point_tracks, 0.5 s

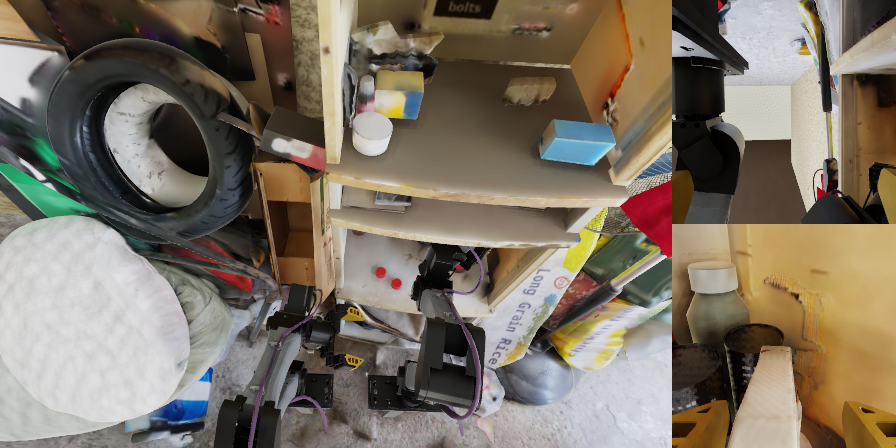R 361 24 892, 78 -50 39, 63 64 -44, 53. L 57 284 858, 92 25 29, 6 -84 53, 92. Camera 1482, -1 -54 -84
0: (446.3, 258.3, 0.845)
1: (465.4, 224.1, 0.908)
2: (488.6, 242.7, 0.876)
10: (313.2, 331.2, 0.823)
11: (359.4, 316.6, 0.888)
12: (358.4, 362.7, 0.828)

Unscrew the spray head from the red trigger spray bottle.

0: (446.6, 256.0, 0.845)
1: (465.5, 221.2, 0.906)
2: (489.1, 240.0, 0.874)
10: (313.1, 331.3, 0.823)
11: (359.4, 316.4, 0.888)
12: (358.4, 363.0, 0.828)
